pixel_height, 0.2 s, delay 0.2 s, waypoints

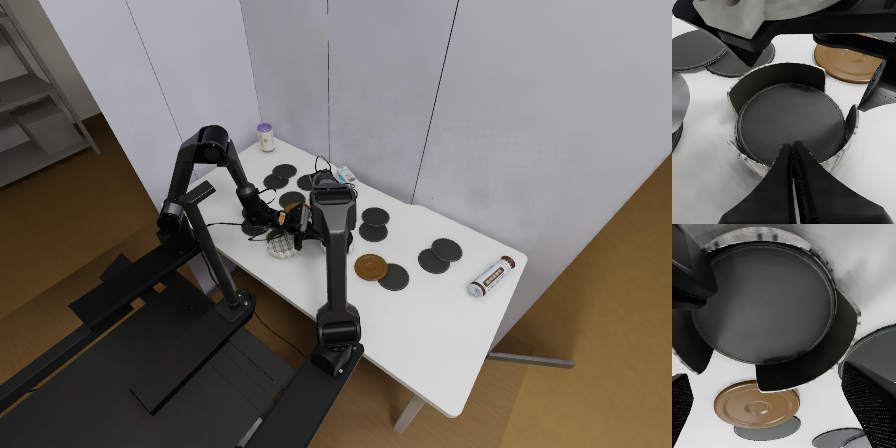R 23 831 696, 27 95 -17, 55 -1 83, 99. L -51 842 709, 87 50 -2, -2 0 -100, 0. Camera 890, 0 74 67, 100 0 0

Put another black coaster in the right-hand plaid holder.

R346237067500500501501 L320236048500500502500
